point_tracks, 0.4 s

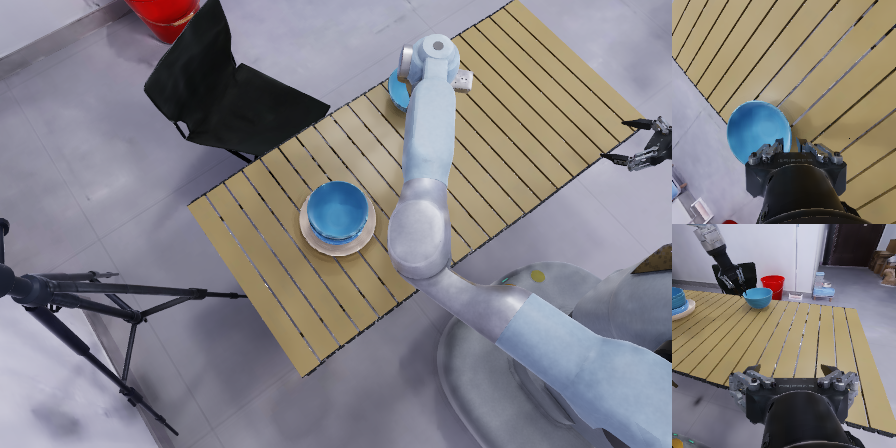R 634 -198 1022, -64 -30 71, 62 -74 24, 104. L 188 -287 1097, 4 1 100, -15 99 0, 24. Camera 1035, 0 -29 -96
0: (671.4, 147.6, 0.937)
1: (597.5, 157.2, 1.007)
2: (622.7, 119.9, 1.037)
10: (418.9, 93.6, 0.977)
11: (410.6, 117.0, 1.097)
12: (413.1, 99.5, 1.097)

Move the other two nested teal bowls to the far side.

10: (415.5, 93.6, 0.919)
11: (407.1, 118.3, 1.039)
12: (409.9, 99.5, 1.039)
